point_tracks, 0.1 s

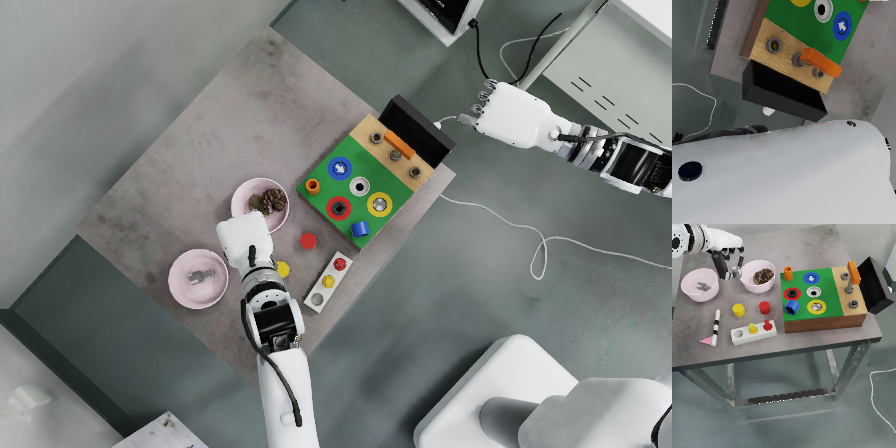R 230 -173 828, -45 1 89, -85 -33 -42, 29, tips -39 125 190, -45 172 208, -50 121 152, -70 125 143, -91 131 136. L -132 31 883, 11 4 99, -38 -92 8, 23, tips 22 99 201, 22 158 213, 33 118 159, 55 122 155, 77 127 151. Camera 1001, 0 -16 -99
0: (524.8, 107.7, 0.721)
1: (479.3, 129.3, 0.838)
2: (458.8, 117.6, 0.818)
3: (-0.039, 0.125, 0.190)
4: (-0.045, 0.172, 0.208)
5: (-0.050, 0.121, 0.152)
6: (-0.070, 0.125, 0.143)
7: (-0.091, 0.131, 0.136)
10: (244.4, 240.8, 0.763)
11: (259.9, 230.2, 0.884)
12: (268.5, 251.8, 0.881)
13: (0.022, 0.099, 0.201)
14: (0.022, 0.158, 0.213)
15: (0.033, 0.118, 0.159)
16: (0.055, 0.122, 0.155)
17: (0.077, 0.127, 0.151)

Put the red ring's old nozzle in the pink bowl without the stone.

0: (524.8, 107.6, 0.721)
1: (480.3, 129.7, 0.839)
2: (457.8, 116.8, 0.817)
10: (210.3, 258.0, 0.761)
11: (228.9, 254.4, 0.882)
12: (234.2, 263.8, 0.879)
